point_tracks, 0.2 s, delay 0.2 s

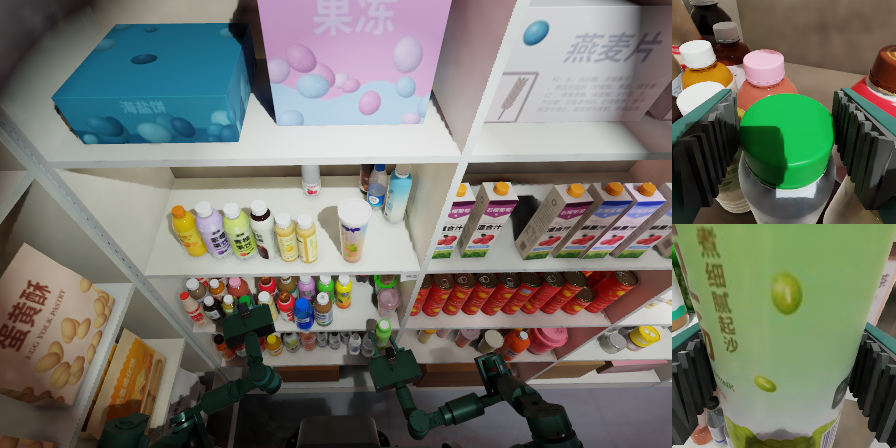R 156 392 1205, -26 -66 71, 96 -21 16, 54. L -313 263 1191, -33 -47 82, 94 -27 22, 45. Camera 1257, 0 -62 -78
0: (394.2, 370.5, 1.121)
1: (371.0, 340.2, 1.200)
2: (391.1, 334.6, 1.211)
10: (248.9, 325.6, 1.092)
11: (253.9, 297.8, 1.198)
12: (235.0, 303.9, 1.184)

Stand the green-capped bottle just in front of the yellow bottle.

0: (394.2, 370.6, 1.121)
1: (376.2, 338.9, 1.203)
2: (385.9, 336.1, 1.208)
10: (256.3, 345.0, 1.052)
11: (258.6, 315.5, 1.155)
12: (247.9, 318.5, 1.149)
